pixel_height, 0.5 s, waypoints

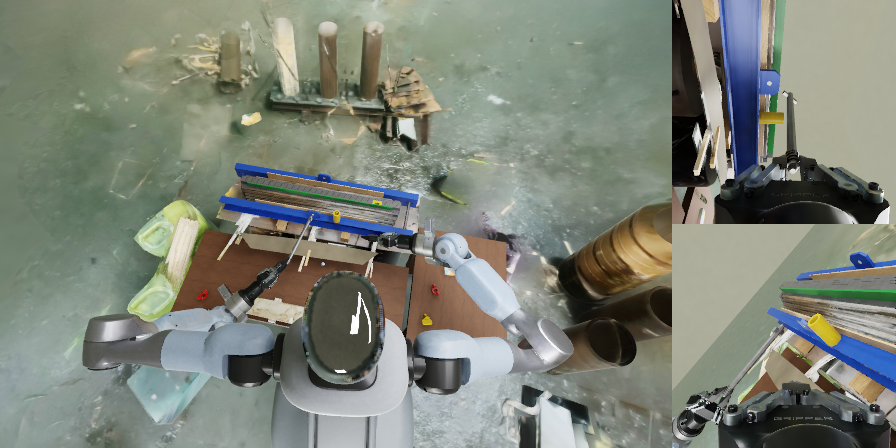R 78 1103 530, -91 31 28, 42 70 57, 0. L -186 1137 456, 72 -9 69, -7 -100 -5, 14. Camera 1794, -1 88 47, 100 2 0

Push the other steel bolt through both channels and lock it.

R351222677534476444500 L240257620513485557486
